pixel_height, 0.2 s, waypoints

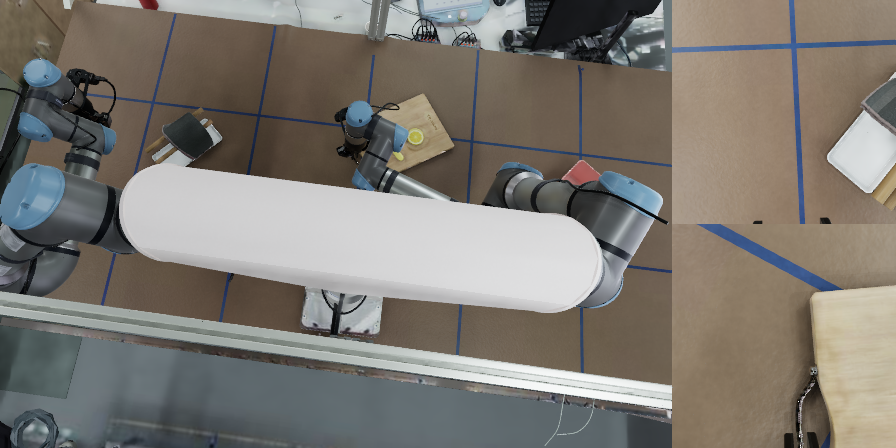R 83 1543 656, 0 100 0, 93 0 36, 13. L -726 1345 661, 0 100 2, 99 0 -16, 46. Camera 1581, 1 97 25, 100 -1 0

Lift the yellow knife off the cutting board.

R355153051500502499541 L100127236500500500501
